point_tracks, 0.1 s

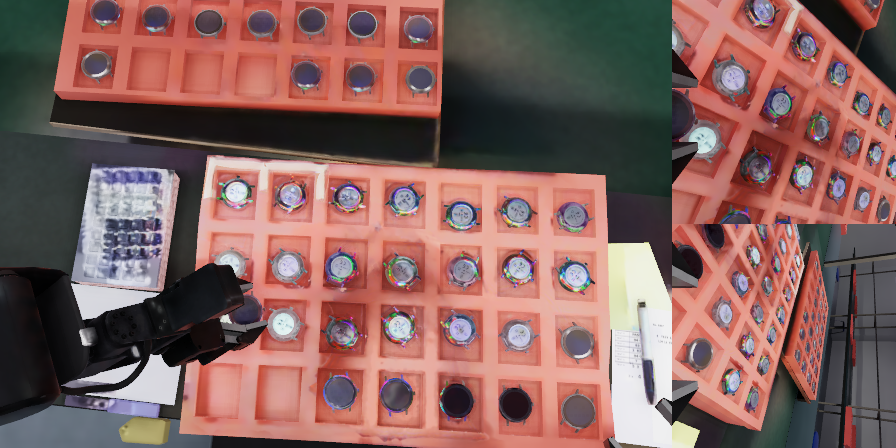R 344 229 759, -52 -71 47, 84 -53 13, 69. L -108 103 804, 57 -5 82, 39 90 -22, 42. Camera 948, 0 -24 -97
0: (720.7, 522.2, 0.702)
1: (606.5, 447.4, 0.753)
2: (667.6, 403.0, 0.765)
10: (169.4, 326.4, 0.705)
11: (255.6, 333.0, 0.797)
12: (237.3, 285.5, 0.811)

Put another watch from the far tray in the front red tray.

0: (720.8, 522.2, 0.702)
1: (606.4, 447.5, 0.753)
2: (667.9, 402.8, 0.765)
10: (182.3, 357.8, 0.700)
11: (265.5, 356.9, 0.793)
12: (252.2, 319.4, 0.804)
